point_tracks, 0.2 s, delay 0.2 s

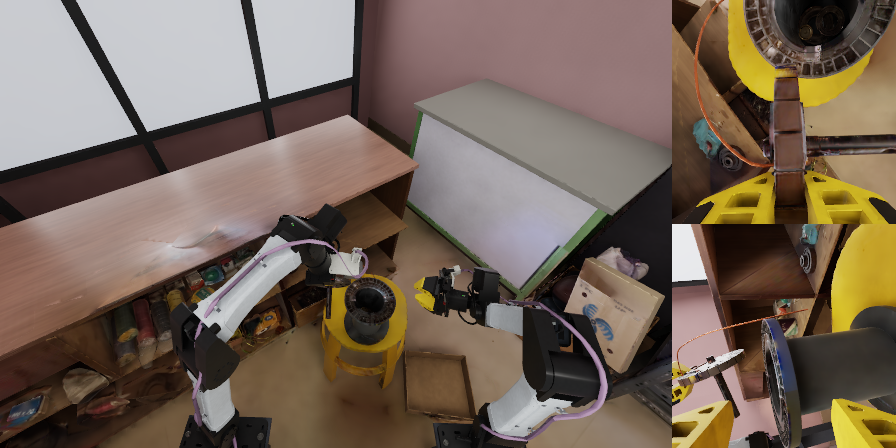R 246 201 844, -88 -11 46, 24 74 63, 51. L -20 133 749, 21 47 86, -4 88 -47, 12. Camera 940, 0 -67 -74
0: (462.8, 301.3, 0.789)
1: (418.2, 284.6, 0.822)
2: (419.5, 298.7, 0.867)
10: (316.0, 258.1, 0.646)
11: (328.2, 280.6, 0.742)
12: (328.8, 268.9, 0.757)

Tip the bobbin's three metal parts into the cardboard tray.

0: (450.0, 301.3, 0.809)
1: (407.4, 284.6, 0.832)
2: (407.5, 297.6, 0.879)
10: (281.1, 240.8, 0.616)
11: (303.8, 257.3, 0.720)
12: (304.3, 249.6, 0.727)
